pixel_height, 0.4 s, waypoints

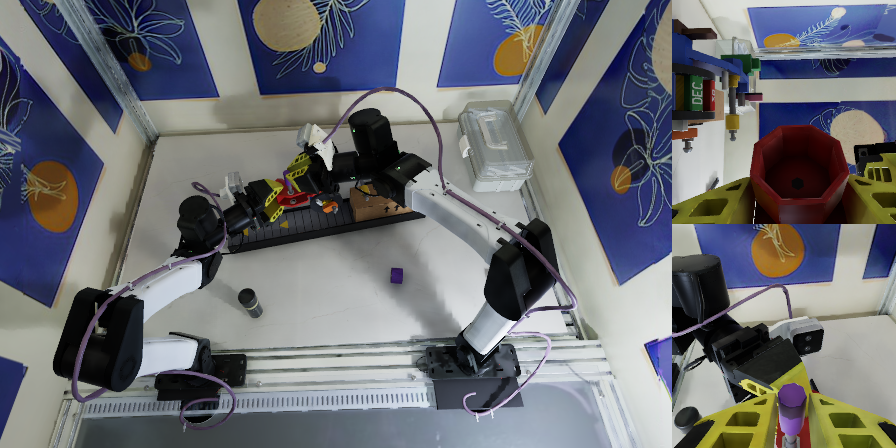R -107 606 498, -96 27 11, 11 0 99, 14. L -145 689 512, 80 0 60, -1 -100 1, 40. Camera 941, -3 85 53, 100 3 0

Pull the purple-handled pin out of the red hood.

R291166360498499499495 L281195250500502500488
